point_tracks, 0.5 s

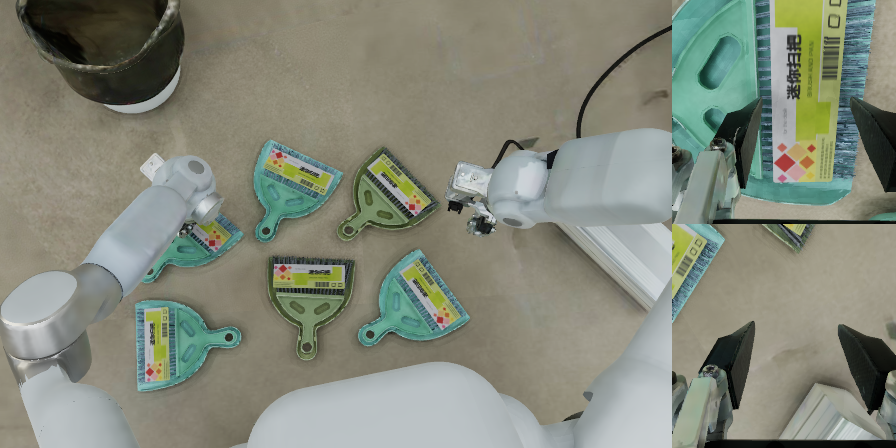R 241 -27 1334, -3 5 100, 33 -94 5, 55. L -267 -9 1491, -13 17 98, 68 -70 21, 54. Camera 1473, 0 -25 -97
0: (492.3, 203.4, 1.214)
1: (468.9, 228.9, 1.332)
2: (482.8, 188.0, 1.336)
10: (193.8, 207.6, 1.374)
11: (210.7, 205.9, 1.499)
12: (183.0, 233.0, 1.483)

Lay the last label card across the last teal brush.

0: (492.4, 203.5, 1.214)
1: (469.0, 229.1, 1.332)
2: (482.9, 187.9, 1.336)
10: (191.6, 206.6, 1.361)
11: (209.0, 204.8, 1.487)
12: (180.8, 232.4, 1.471)
